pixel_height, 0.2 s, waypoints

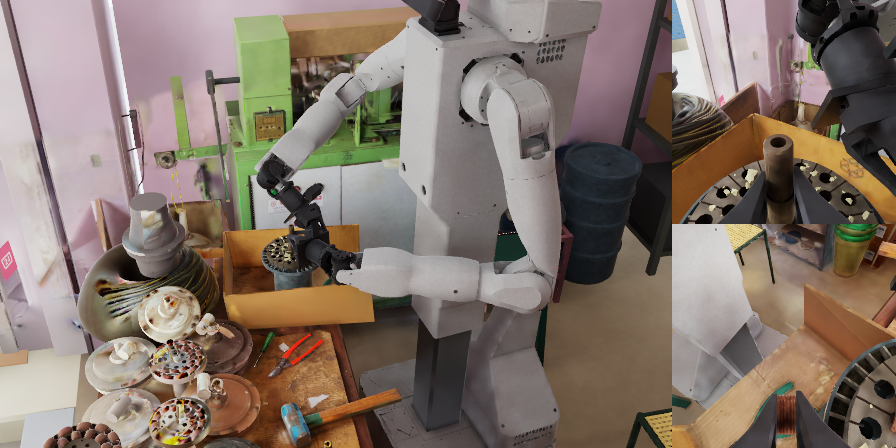R -37 1189 1701, 68 57 -46, -60 9 -79, 11. L -112 1156 1632, -63 10 77, 77 0 64, 16. Camera 1391, 0 56 83, 100 0 0

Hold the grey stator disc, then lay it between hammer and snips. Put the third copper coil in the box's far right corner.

R320228210500500500489 L293242222497498498484
